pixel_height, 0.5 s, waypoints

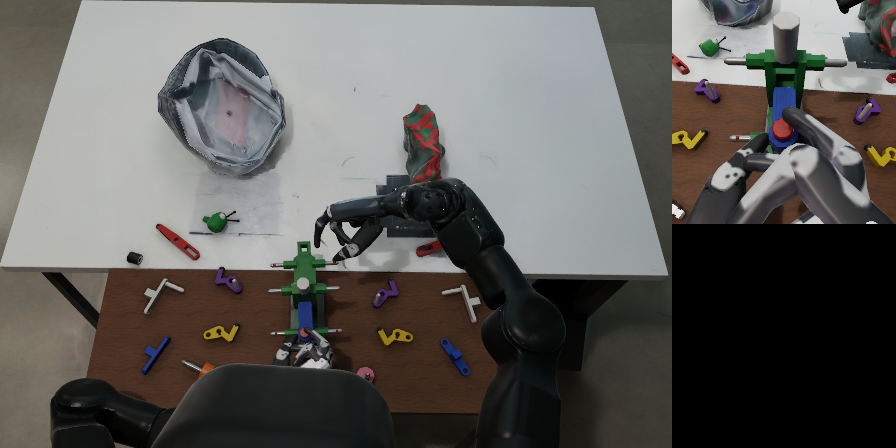R -9 916 457, -66 26 -70, -73 0 68, 33, tips -75 87 152, -81 139 161, -83 101 130, -110 121 131, -96 103 84. L -44 974 331, -4 57 82, 100 -1 6, 22, tips 65 98 154, 69 143 159, 74 111 130, 101 133 132, 88 112 84. Camera 1102, 1 87 49, 100 -1 0

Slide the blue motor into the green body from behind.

R327252186500500500506t500501500 L306331127501500502478i500500500
